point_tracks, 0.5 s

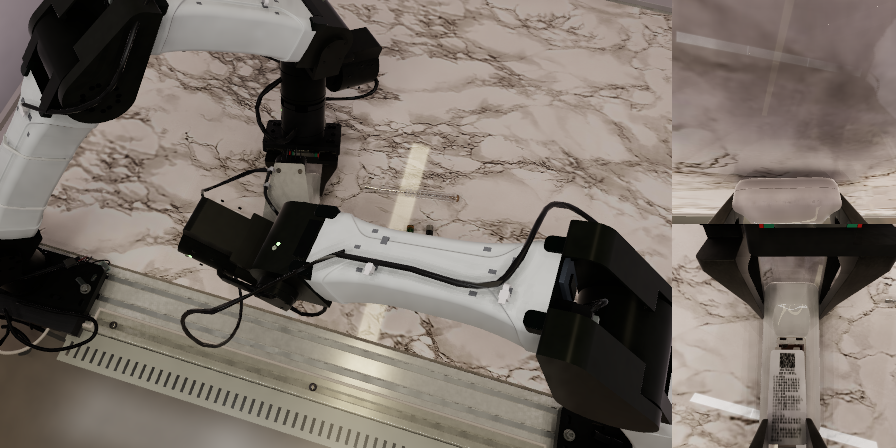R -55 14 691, -2 -19 98, 100 3 2, 22. L -48 -54 770, -4 77 64, 100 6 0, 51. Camera 701, 2 -40 -92
0: (286.6, 257.4, 0.573)
1: (277.1, 233.9, 0.690)
2: (309.8, 235.0, 0.691)
10: (303.1, 111.4, 0.694)
11: (327.3, 187.9, 0.770)
12: (278.4, 185.1, 0.770)

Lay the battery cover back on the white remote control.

0: (287.9, 257.0, 0.580)
1: (284.5, 236.5, 0.699)
2: (308.9, 237.1, 0.699)
10: (303.2, 113.7, 0.698)
11: (318.6, 188.6, 0.775)
12: (284.3, 185.9, 0.775)
